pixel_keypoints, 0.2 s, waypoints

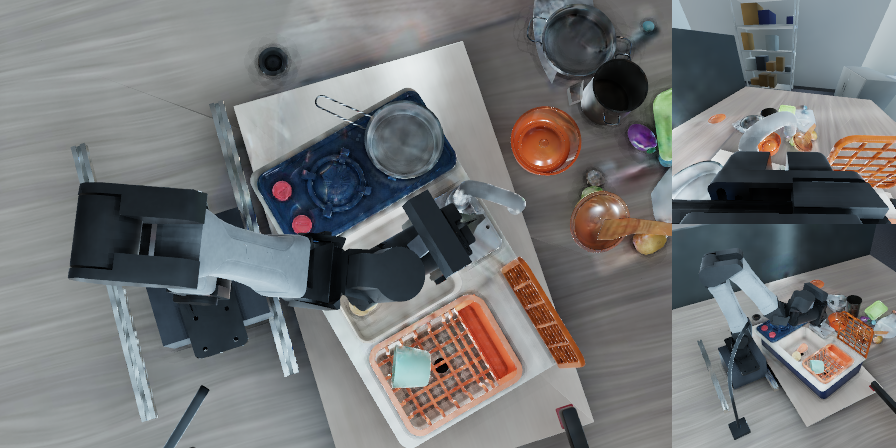R 166 -3 1364, 83 -45 34, 51 85 -12, 0. Camera 1525, 0 -14 -99

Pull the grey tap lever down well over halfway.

R553572500629490500637511500
